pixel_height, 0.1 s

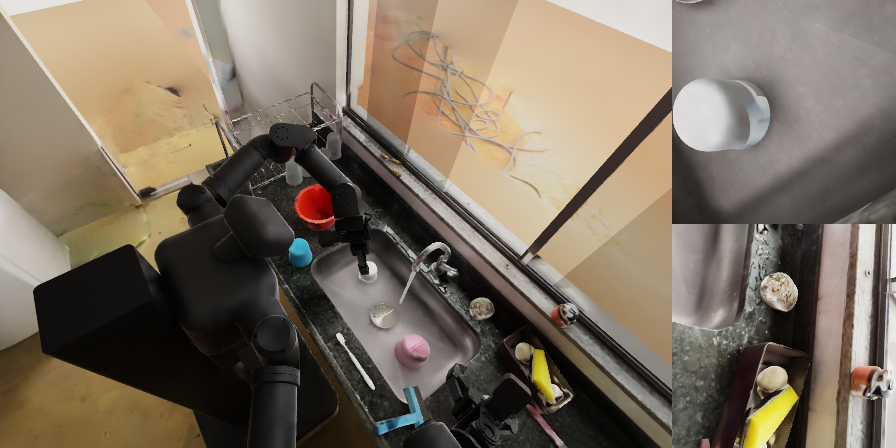R 347 839 153, 50 69 52, 69 5 -73, 95. L 119 1076 606, 26 96 0, 2 0 100, 95. Camera 1181, 0 81 59, 100 0 0

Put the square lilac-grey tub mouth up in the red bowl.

R492403263490516511500 L367263105
